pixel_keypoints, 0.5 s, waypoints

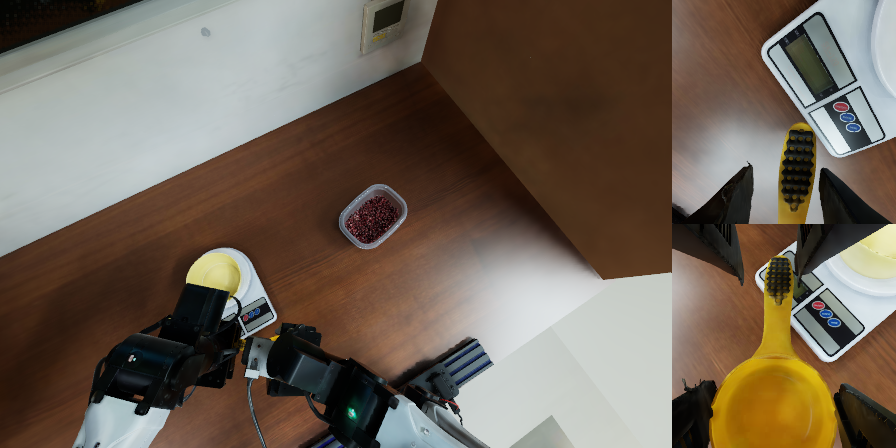R -115 248 560, -63 12 76, 18 -94 30, 64. L -206 238 564, 0 32 95, 9 -94 32, 41. Camera 726, 0 -30 -95

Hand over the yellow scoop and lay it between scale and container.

R479715500438722501447662496 L327719380369672407358727407
